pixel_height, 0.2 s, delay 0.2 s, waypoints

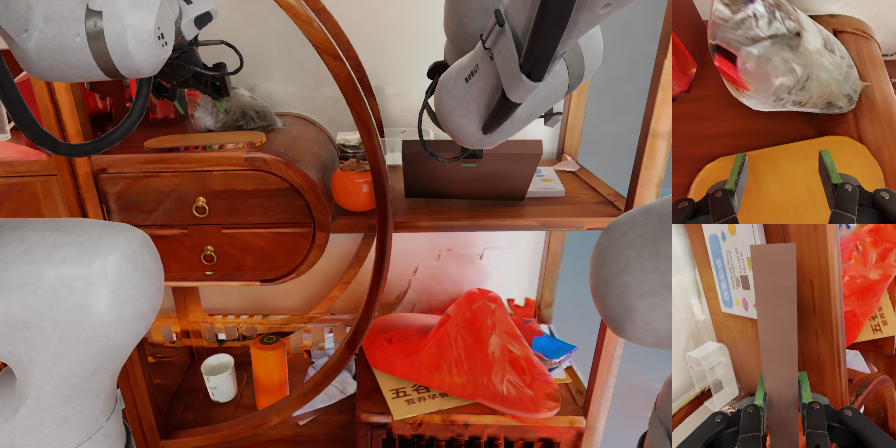R 206 219 770, 14 76 63, -16 64 -75, 24. L -247 146 888, 5 71 71, 100 0 -7, 60. Camera 343, -2 40 92, 100 5 0

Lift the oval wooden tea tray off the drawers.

R471137148499498501476 L203106196500500500501
